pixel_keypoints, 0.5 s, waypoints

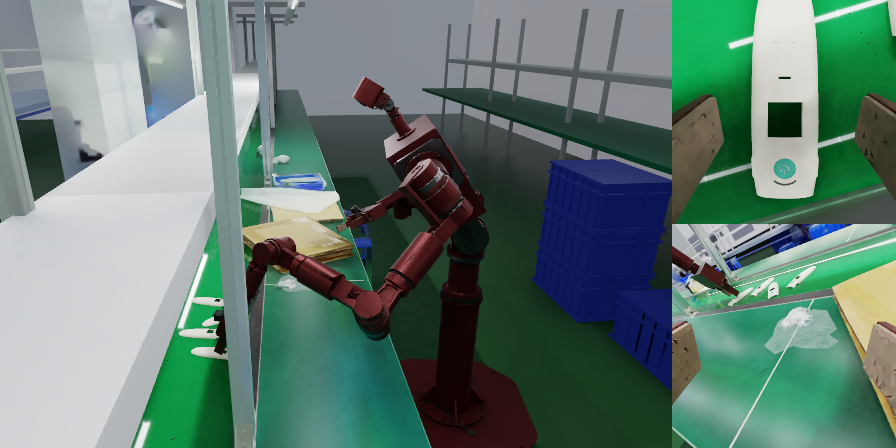R 36 11 1773, -75 42 -51, -51 14 85, 74. L -288 305 1287, -41 83 38, 18 -33 93, 59. Base. Head 6 60. Camera 762, 0 -94 -34

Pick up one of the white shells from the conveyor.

R534484500516502503504507498 L405634502394675499385698505
